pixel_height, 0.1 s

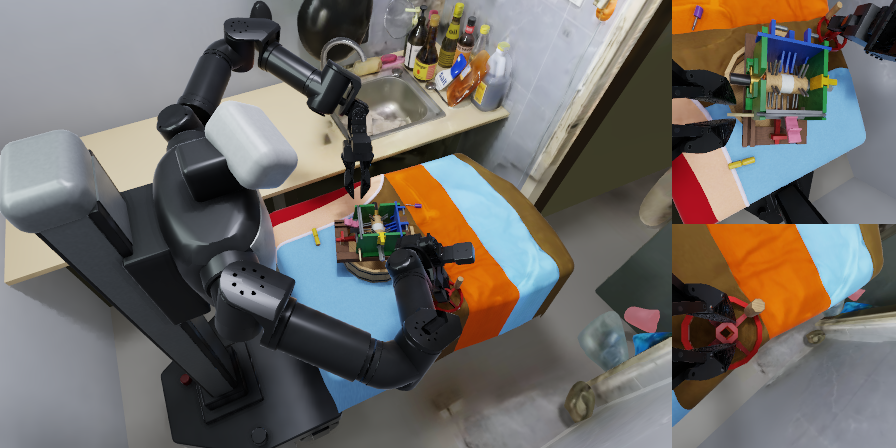R 312 1088 515, 49 87 -9, -16 -1 -99, 26. L 59 960 774, 2 89 -45, -100 -1 -6, 17. Camera 1146, 0 82 57, 100 0 0

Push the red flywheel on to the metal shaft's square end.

R446287089507505505474 L362196202508502501528
